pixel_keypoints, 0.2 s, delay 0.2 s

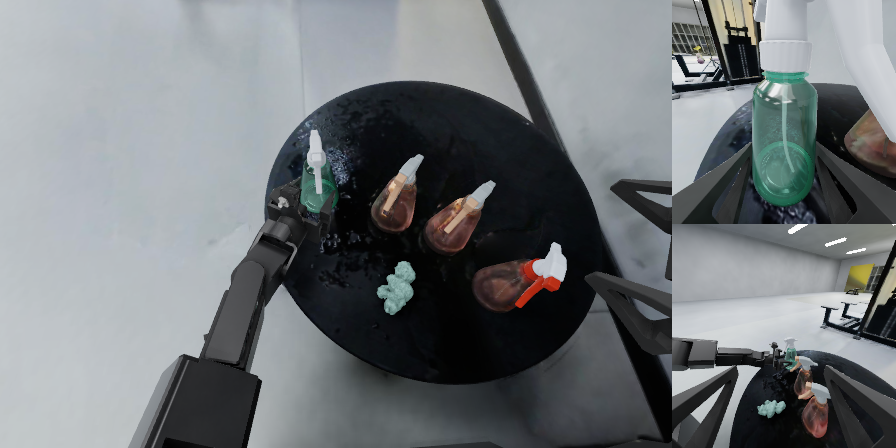R 239 7 262, -85 -46 25, 53 -77 37, 98. L -40 -67 602, 41 -77 48, 91 38 -16, 68. Camera 573, 3 -41 -91

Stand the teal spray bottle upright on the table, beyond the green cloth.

R903626500765604497793436503 L449521505494458510464440504
